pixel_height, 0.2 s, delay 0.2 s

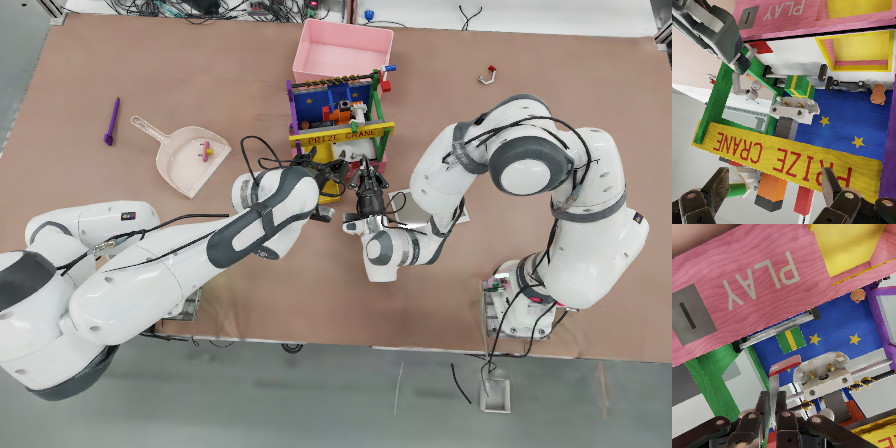R 90 944 515, -12 -8 99, -92 -37 -14, 7. L -14 826 483, 37 34 87, -92 26 29, 75. Camera 1090, 1 95 32, 100 -1 0

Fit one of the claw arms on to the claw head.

R362160134496495495493 L329151264500500500501
